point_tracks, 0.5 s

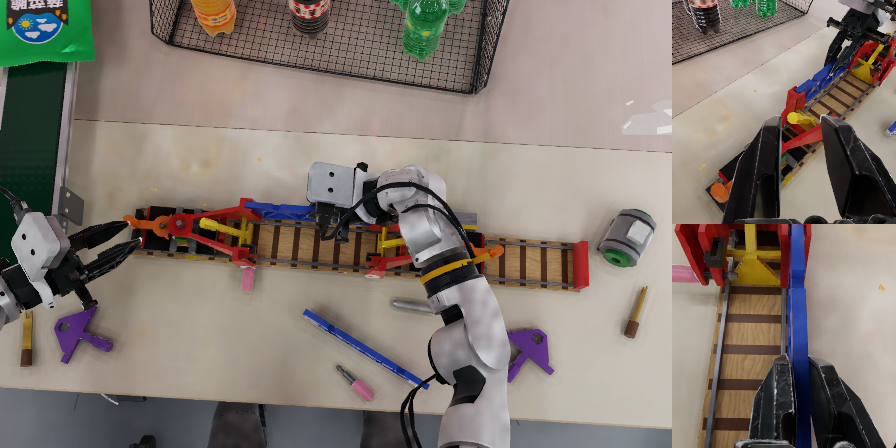R -29 -18 819, -71 14 69, 7 -96 27, 8. L -242 13 687, 75 -45 49, 62 73 -28, 21. Camera 850, 0 -26 -97
0: (380.9, 195.6, 0.736)
1: (313.8, 220.4, 0.815)
2: (315.5, 201.1, 0.822)
10: (21.6, 287.5, 0.629)
11: (135.5, 248.9, 0.681)
12: (117.0, 222.7, 0.693)

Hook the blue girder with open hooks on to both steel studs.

0: (381.1, 196.6, 0.737)
1: (313.8, 225.1, 0.815)
2: (316.1, 198.1, 0.825)
10: (21.7, 287.6, 0.629)
11: (135.6, 248.9, 0.681)
12: (117.0, 222.6, 0.693)
